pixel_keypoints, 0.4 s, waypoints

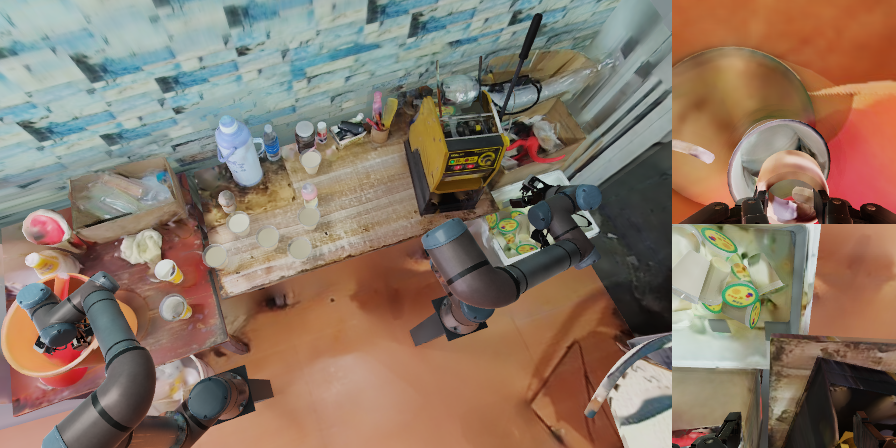R 677 -96 1427, -17 -7 98, -93 33 -14, 88. L -842 393 1313, -2 64 77, 54 65 -53, 40. Camera 1511, 0 -38 -93

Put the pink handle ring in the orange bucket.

R706461500 L242654536260685536257669530
